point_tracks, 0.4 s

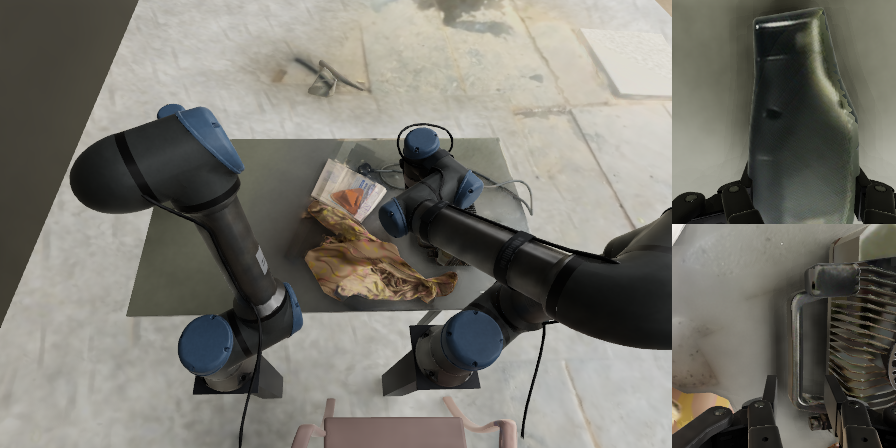R 240 -29 1031, 19 47 86, 98 -10 -16, 34. L -427 -129 1185, -3 49 87, -4 -87 48, 57. Camera 993, 2 -49 -87
0: (419.7, 191.1, 0.927)
1: (409.6, 215.1, 1.035)
2: (428.6, 213.1, 1.026)
10: (196.1, 162.2, 1.080)
11: (209.1, 175.8, 1.203)
12: (206.0, 194.9, 1.166)

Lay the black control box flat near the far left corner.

0: (419.6, 191.1, 0.927)
1: (409.6, 215.0, 1.035)
2: (428.5, 213.0, 1.026)
10: (196.5, 163.2, 1.084)
11: (208.7, 181.6, 1.197)
12: (207.2, 190.6, 1.179)
